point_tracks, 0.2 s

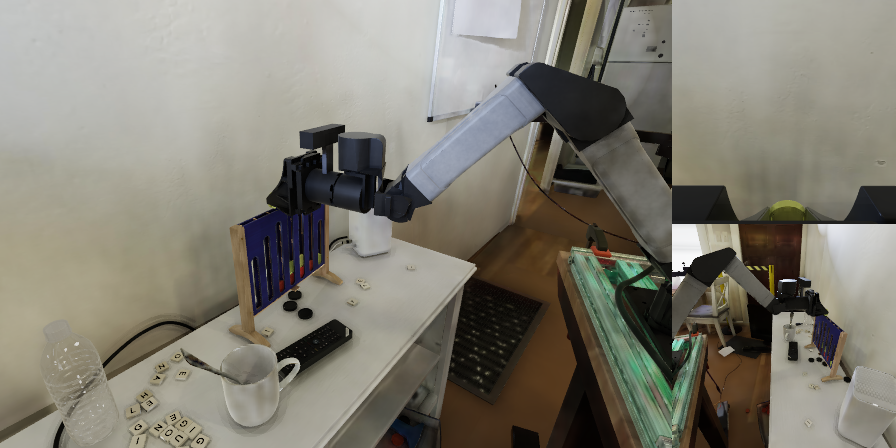R -111 -47 675, -84 -22 50, 55 -35 76, 29. Camera 504, 0 -91 -41
0: (330.0, 212.5, 0.616)
1: (268.5, 203.1, 0.657)
2: (285.8, 195.5, 0.694)

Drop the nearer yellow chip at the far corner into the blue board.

0: (330.0, 214.5, 0.617)
1: (269.9, 204.3, 0.661)
2: (284.7, 197.9, 0.693)
